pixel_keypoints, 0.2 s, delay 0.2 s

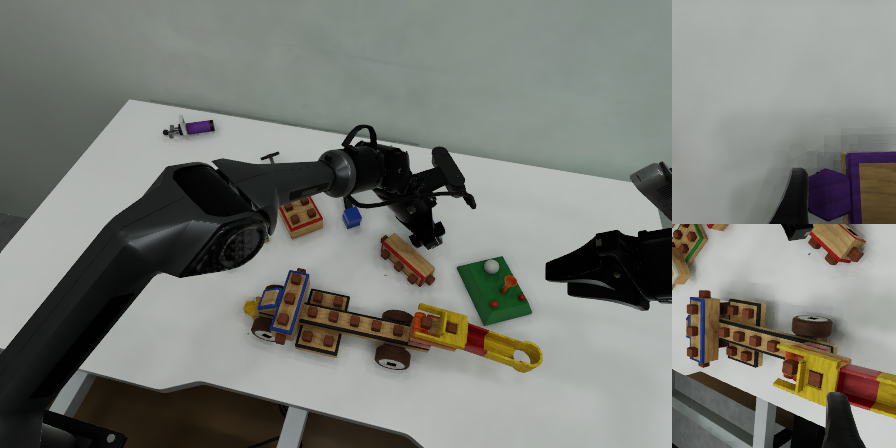R 262 60 468, -59 22 78, 78 42 47, 41. L 160 3 728, 47 40 79, 28 78 -56, 63. Camera 643, 0 -57 -82

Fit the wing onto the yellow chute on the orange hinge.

R861556501716564498746595503 L570423324603503355595469330
